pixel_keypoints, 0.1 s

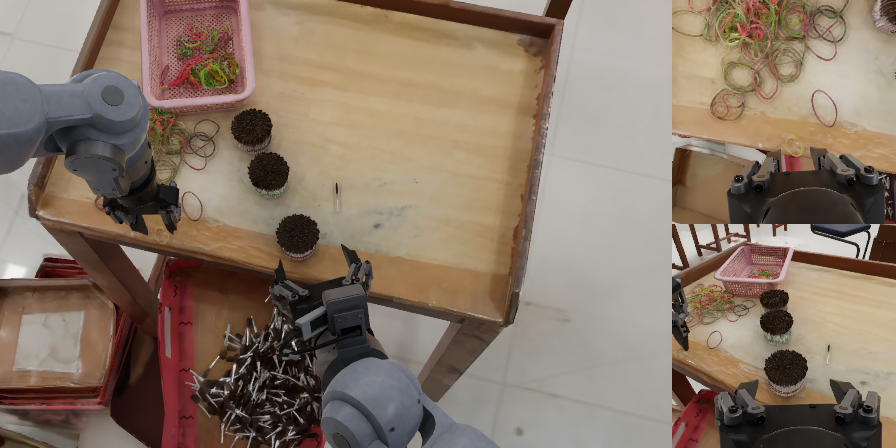R -31 41 1008, -21 -48 85, 97 -24 10, 81. L -241 8 1062, 0 39 92, 100 -3 1, 34. Camera 1193, 0 -39 -92

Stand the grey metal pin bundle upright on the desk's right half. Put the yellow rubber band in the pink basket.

R490630504436563503507535503 L303453500346508500302510500
